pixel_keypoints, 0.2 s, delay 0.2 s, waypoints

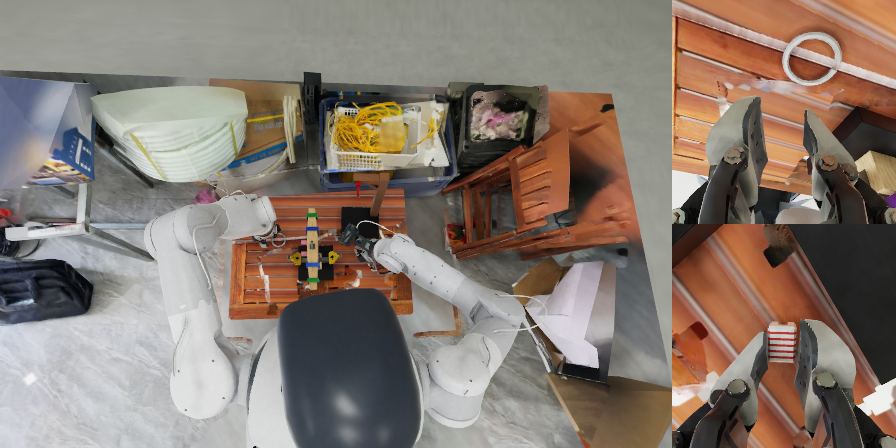R 81 87 1324, -41 0 91, 56 -78 26, 18. L -229 49 1292, -1 31 95, 90 -41 15, 25. Camera 1325, 0 -30 -95

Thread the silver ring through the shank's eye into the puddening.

R540540500521540502525533498 L428507506439518505430524506
